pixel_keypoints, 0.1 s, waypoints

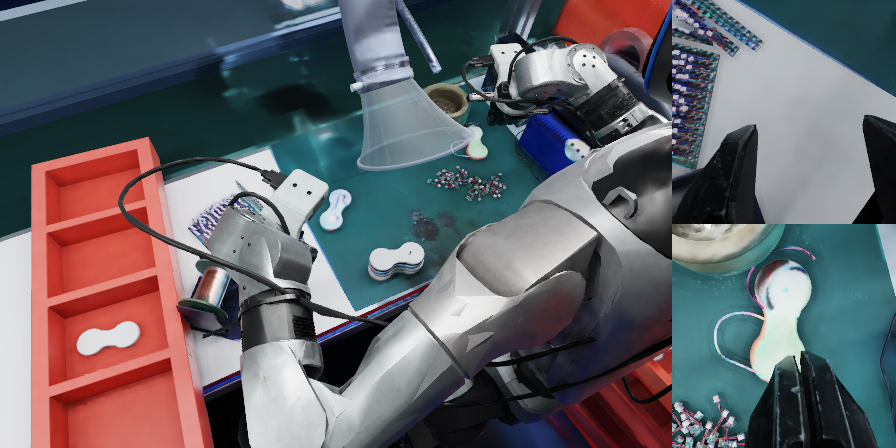R 263 -175 781, -3 12 99, 100 -9 4, 0. L -54 34 611, 21 11 97, 85 47 -23, 41. Camera 642, 0 -54 -84

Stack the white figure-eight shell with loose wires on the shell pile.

R686306501638350499672347502 L411539489466562492424528492
